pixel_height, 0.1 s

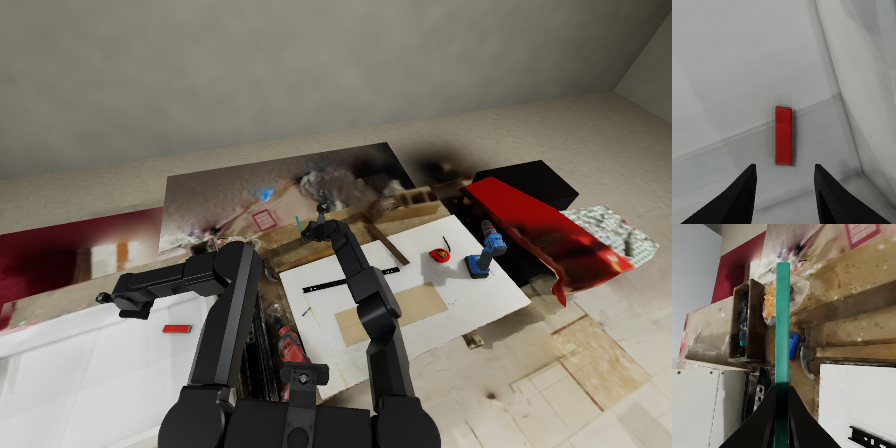R -111 924 723, -75 58 31, 66 67 34, 8. L -587 922 405, -17 98 4, 0 -4 100, 37. Camera 1210, 1 77 64, 100 -1 0

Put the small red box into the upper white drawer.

R304234285499500499492 L149310289502501498501
